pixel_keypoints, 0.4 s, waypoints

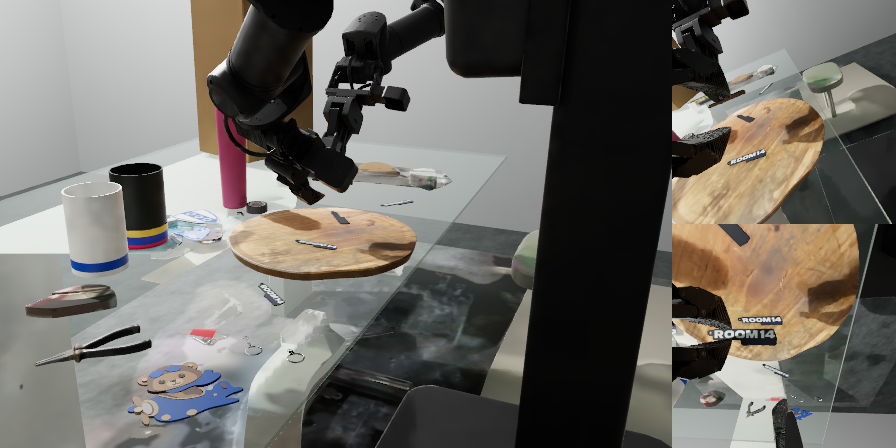R -23 -96 1311, -27 90 -33, -32 -41 -86, 13. L -18 -71 1157, 33 27 91, -52 85 -6, 37. Camera 481, 1 -94 -33

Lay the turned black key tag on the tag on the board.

R470379448467470486463471494 L445416483450505460478474474
